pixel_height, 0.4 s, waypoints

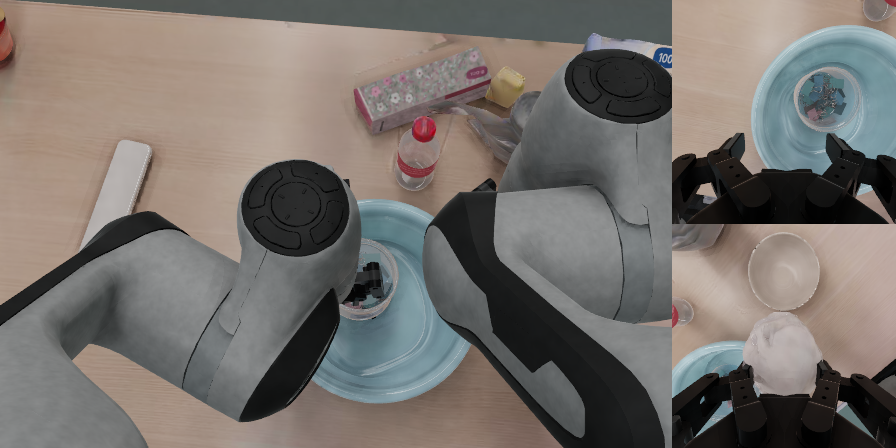R 182 732 192, 0 99 -11, 62 -9 -78, 56. L -26 759 163, 0 100 3, 100 0 9, 85. Camera 883, 0 95 31, 100 0 0

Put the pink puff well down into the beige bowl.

R541258144506476500460 L367313105497499500500
